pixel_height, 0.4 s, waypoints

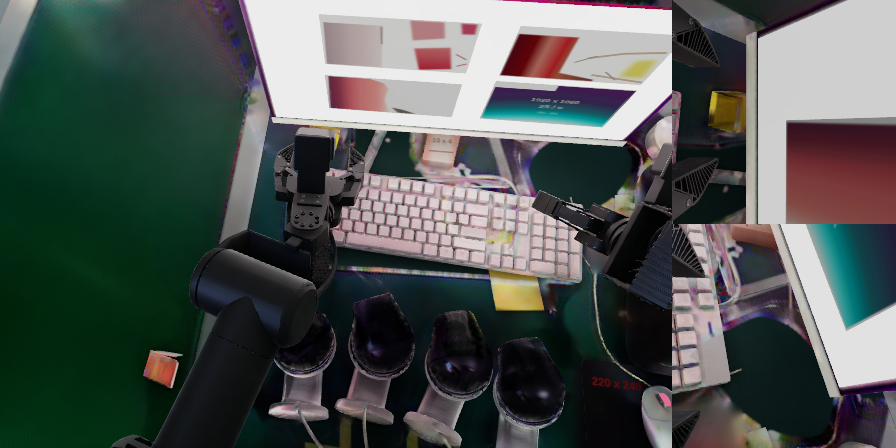R 346 790 337, -9 80 59, 92 30 -27, 107. L -20 780 433, 7 52 85, 100 0 -8, 82. Camera 839, 0 93 37, 100 0 0

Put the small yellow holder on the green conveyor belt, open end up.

R570212049500500500501 L326141042501502500499
